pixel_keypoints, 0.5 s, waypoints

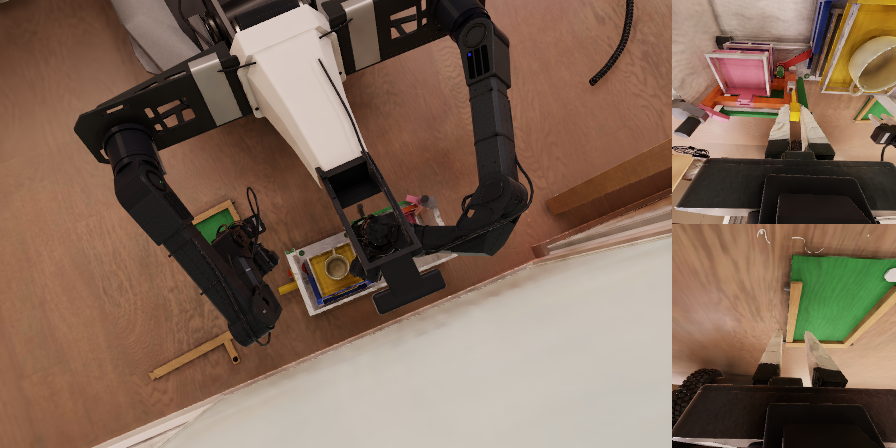R -230 15 1440, -13 -7 99, -88 47 -8, 27. L 76 16 1317, -4 2 100, -93 37 -5, 12. Camera 1494, 0 -15 -99

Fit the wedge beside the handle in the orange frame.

R404516500415502500396517500 L541507508530511508539505507
